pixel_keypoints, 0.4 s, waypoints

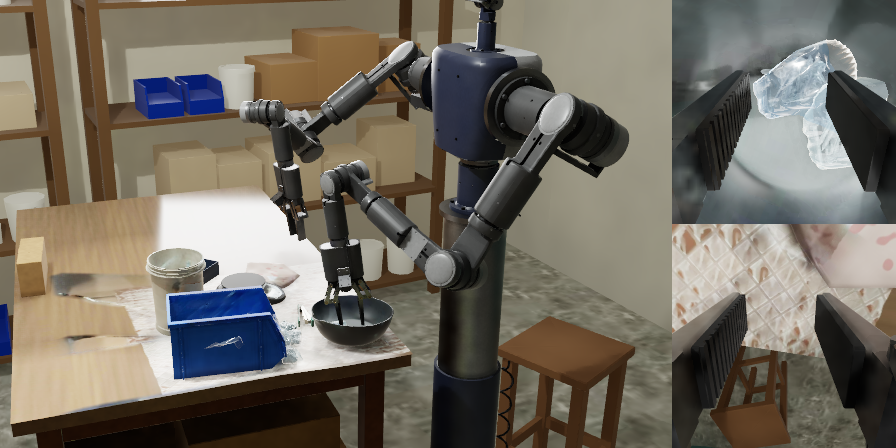R -103 23 2134, 13 91 39, -50 -28 82, 38. L 36 224 1863, 15 94 32, -99 14 4, 41. Camera 908, 0 -94 -34

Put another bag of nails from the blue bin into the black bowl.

R455451500468519498456507502 L508545491501619492531614492
